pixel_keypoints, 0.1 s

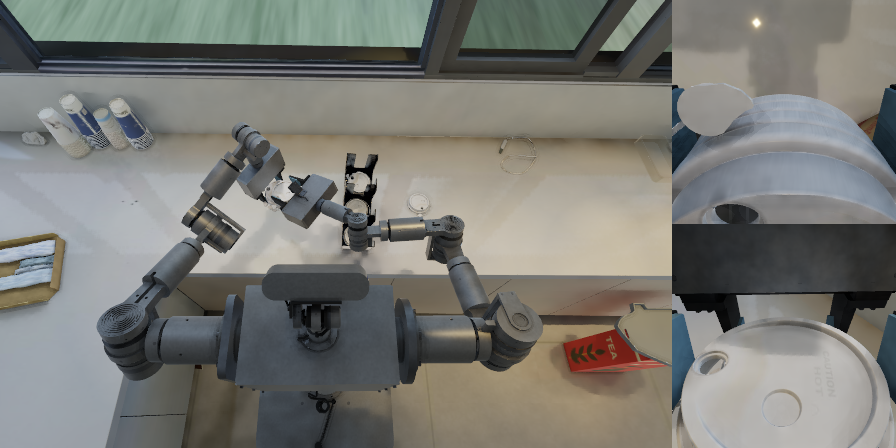R -156 -103 1091, -75 -33 57, 58 -75 32, 77. L -213 -111 1179, 12 45 88, 57 -76 31, 78. Camera 1248, 1 -46 -89

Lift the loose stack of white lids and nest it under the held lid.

R477467500440465502458435498 L425418500444436499428464501
